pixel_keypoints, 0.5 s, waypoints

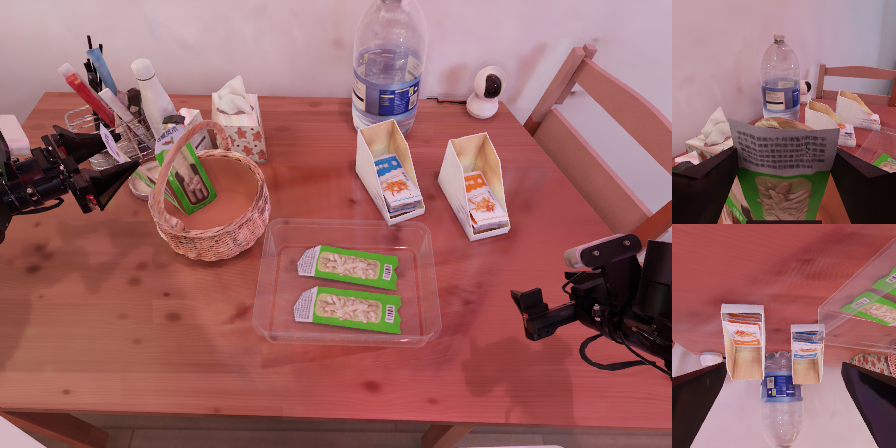R 287 87 591, -23 -11 97, -95 26 -20, 87. L -313 -105 631, 78 -44 45, 62 64 -45, 67. Camera 696, 0 -59 -80

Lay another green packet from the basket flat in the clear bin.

R783636500738579499674610501 L185427465288400471270360464
